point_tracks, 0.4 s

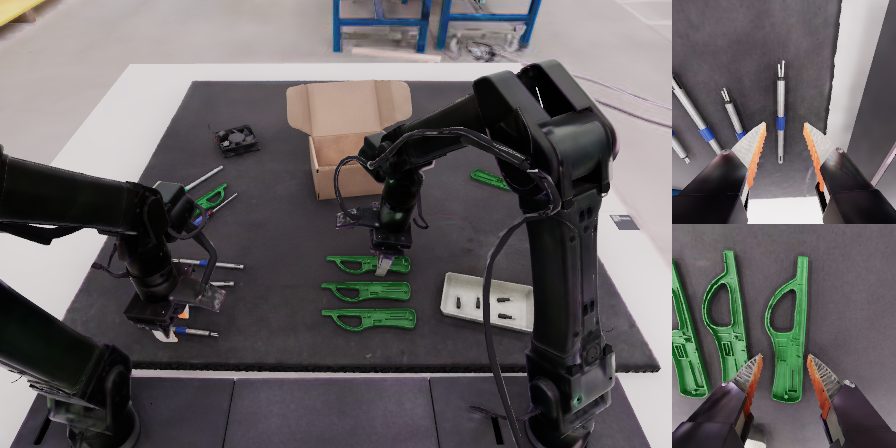R 83 62 803, -15 74 65, 3 -66 75, 51. L -256 157 693, 1 73 68, -14 68 -72, 41. Camera 623, -1 -73 -69
0: (396.2, 207.9, 0.725)
1: (381.8, 271.9, 0.776)
2: (379.8, 244.2, 0.830)
10: (153.4, 273.1, 0.611)
11: (167.6, 338.8, 0.671)
12: (183.1, 306.6, 0.715)

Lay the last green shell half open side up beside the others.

0: (427.3, 175.7, 0.723)
1: (405.5, 239.8, 0.781)
2: (409.4, 211.4, 0.835)
10: (153.4, 273.0, 0.611)
11: (167.7, 338.5, 0.671)
12: (183.0, 306.7, 0.715)
